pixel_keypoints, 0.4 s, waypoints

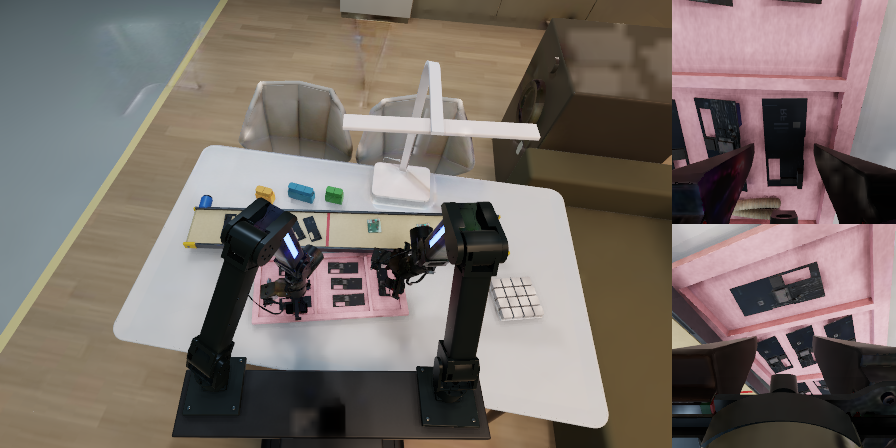R 152 154 1086, -43 33 84, -31 82 -48, 46. L -119 232 1104, -9 56 83, 9 83 -55, 52. Camera 1073, 0 -55 -84

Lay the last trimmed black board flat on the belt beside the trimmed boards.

R615546498594539502583557513 L461590508461625515462605500
